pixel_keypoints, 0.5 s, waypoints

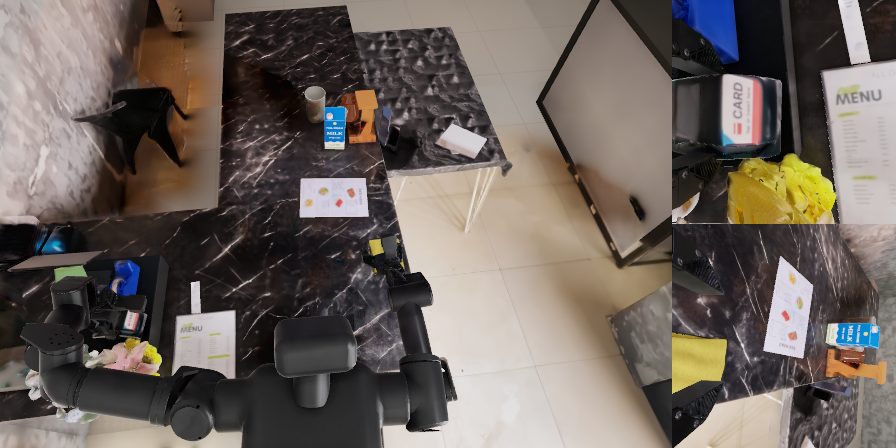R 150 77 1523, -17 -39 91, 97 -20 10, 92. L -708 328 1366, -10 53 84, 0 84 -54, 76. Camera 1499, 1 -52 -85

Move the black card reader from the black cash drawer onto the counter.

R547562491523550492548535494 L271617461283650473287624457
